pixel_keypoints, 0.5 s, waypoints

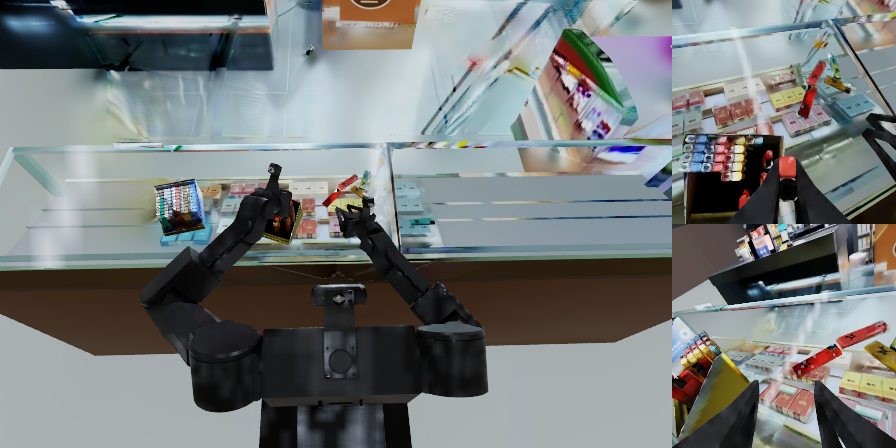R 24 -45 1272, -55 -60 58, 81 -21 55, 41. L -140 -78 1197, 36 -22 91, 93 21 -31, 9. Camera 1181, 1 -49 -87

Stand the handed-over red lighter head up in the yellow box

R516511489489479505508477503 L409496502431474503425473498
